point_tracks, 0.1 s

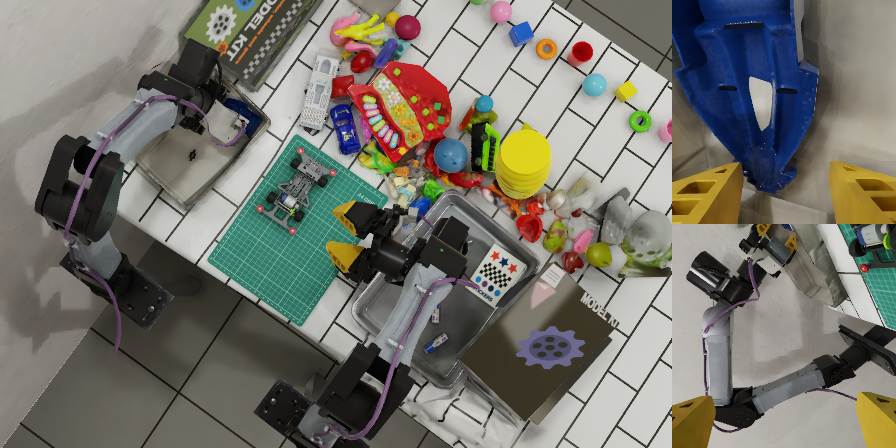R 2 10 1246, -85 -44 28, -12 69 72, 76. L -240 -224 1428, 13 -7 99, -57 81 14, 44. Camera 1422, 1 -10 -100
0: (399.9, 262.7, 1.212)
1: (340.6, 209.6, 1.212)
2: (333.6, 248.8, 1.280)
10: (190.3, 101.0, 1.309)
11: (201.5, 120.5, 1.432)
12: (220.0, 92.7, 1.423)

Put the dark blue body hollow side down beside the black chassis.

0: (399.9, 262.7, 1.212)
1: (340.6, 209.8, 1.212)
2: (333.6, 248.7, 1.280)
10: (190.2, 98.1, 1.304)
11: (203.4, 115.4, 1.427)
12: (221.5, 87.8, 1.416)
